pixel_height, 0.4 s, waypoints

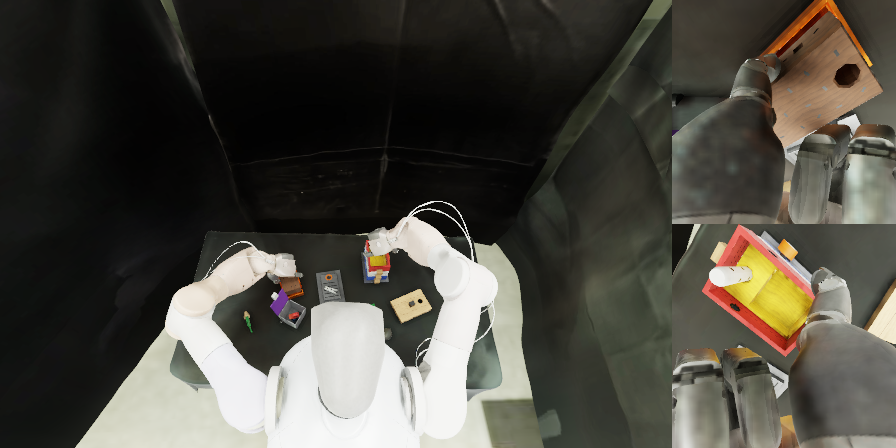R 166 1179 676, 13 85 50, 99 -13 -3, 93, tips -62 -44 199, -60 -156 198, -22 -78 97, -3 -80 91, 16 -85 80. L -206 1285 607, -10 97 24, 94 1 35, 64, tips -52 62 198, -52 142 199, -25 78 97, -3 80 93, 15 86 83. Camera 1352, -1 83 56, 100 1 0

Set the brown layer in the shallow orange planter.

R381248173500500500502t500500500i500500500 L287277060501501499456i500500500r500500500
